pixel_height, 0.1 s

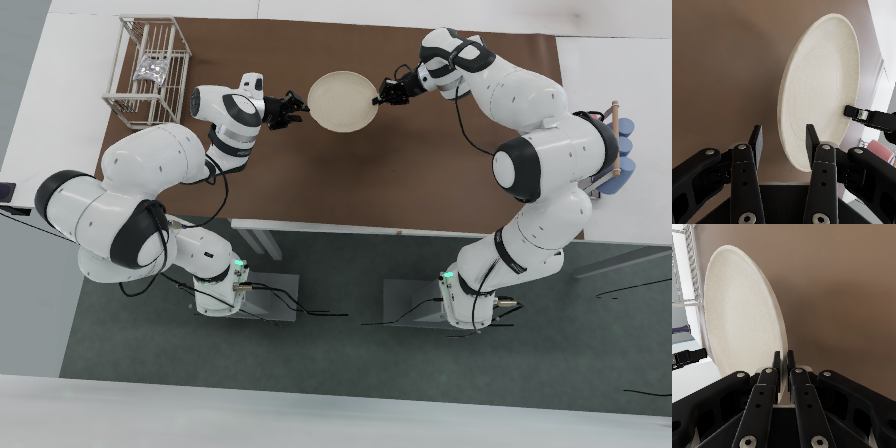R 131 1044 730, -76 65 -2, 65 76 2, 8. L -101 1011 664, 68 65 33, 58 -76 30, 41. Camera 1168, 0 95 30, 100 0 0

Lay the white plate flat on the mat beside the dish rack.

R377102125500500500492 L302114157500500500501
